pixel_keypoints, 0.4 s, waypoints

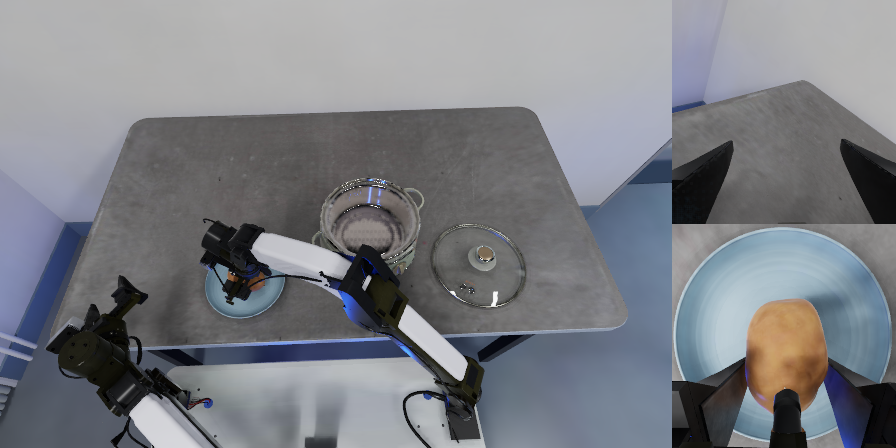R -211 132 884, -20 40 89, 39 -81 45, 56. L -471 146 755, -45 -61 65, 73 -67 -13, 88. Camera 867, -1 -52 -85

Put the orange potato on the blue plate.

R413561505410593515417573495 L278675501291580501258630500
